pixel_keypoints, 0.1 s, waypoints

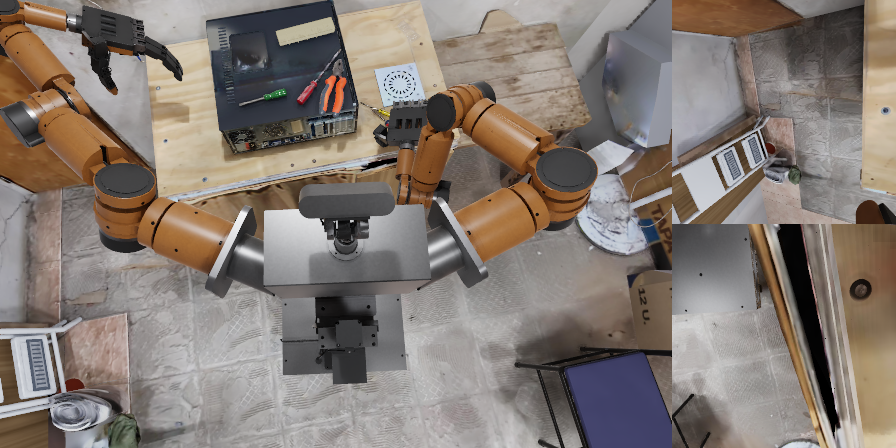R 220 -320 1398, 7 21 98, -68 72 -11, 47, tips -96 -76 147, -102 -122 151, -78 -141 150, -38 -91 41, -19 -109 35. L -592 -411 1176, -26 72 65, 52 -46 72, 151, tips -94 47 167, -182 206 117, -158 231 115, -36 90 44, -18 109 35. Camera 1280, -1 -27 -96

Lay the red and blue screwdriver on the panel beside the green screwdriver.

R568336502570353501558370502t500500500i500500500m500500500r500500501l500500500 L293225499321279499269297499t500499500i501500501m501500501r500500500l500500499
